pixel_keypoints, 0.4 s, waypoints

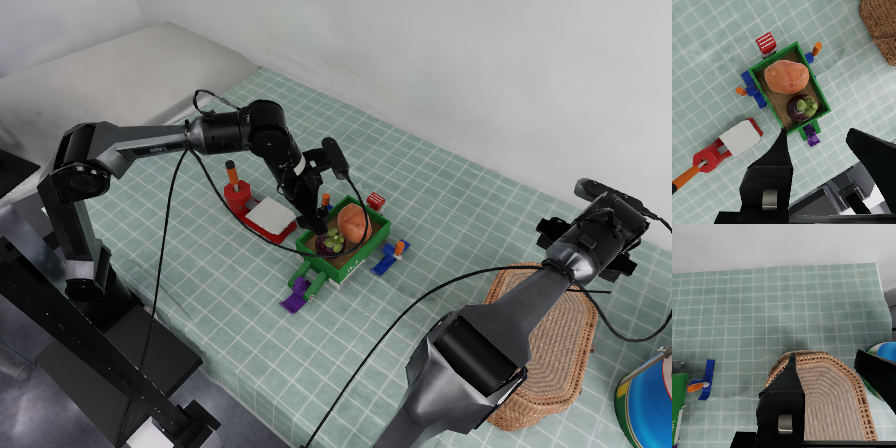R 403 51 745, 30 24 92, 79 47 -38, 74. L -39 -20 811, 26 53 81, 32 74 -59, 75. Camera 826, -1 -62 -79

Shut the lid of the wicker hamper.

R752536415704533432767581425 L457423500487515498471456502
